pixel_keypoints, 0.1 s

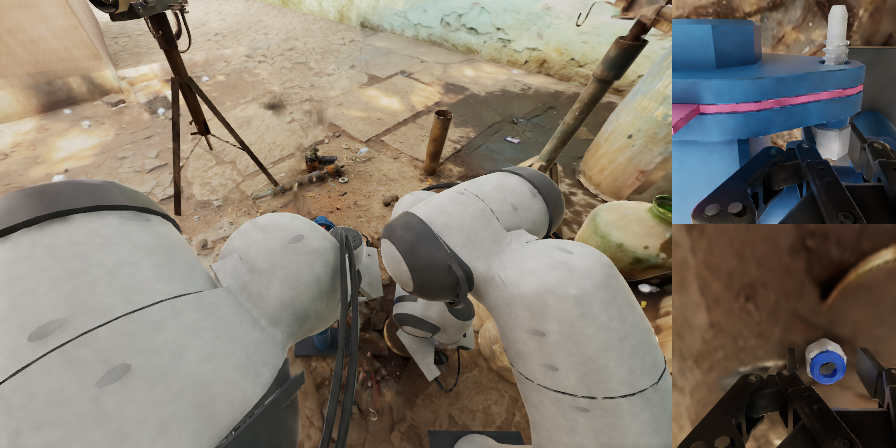R 279 404 834, 0 65 76, -48 -67 57, 50. L 9 230 781, -3 59 80, 3 80 -59, 29. Camera 919, -1 -64 -76

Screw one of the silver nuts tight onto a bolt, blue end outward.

R595668501593702497577668504 L505589500503617511503608489
